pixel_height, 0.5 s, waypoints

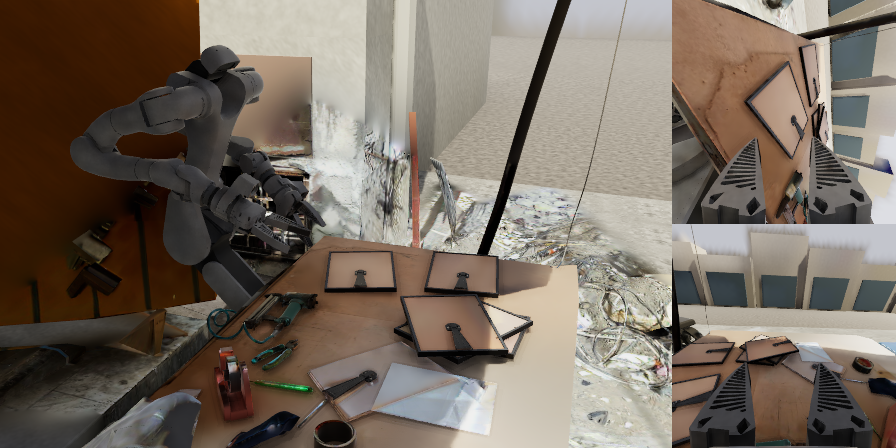R -99 599 1522, 87 35 -34, -35 -4 -93, 119. L -66 744 1951, 62 56 -55, 42 -83 -38, 91. Camera 842, 0 34 94, 100 0 0

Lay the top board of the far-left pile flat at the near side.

done
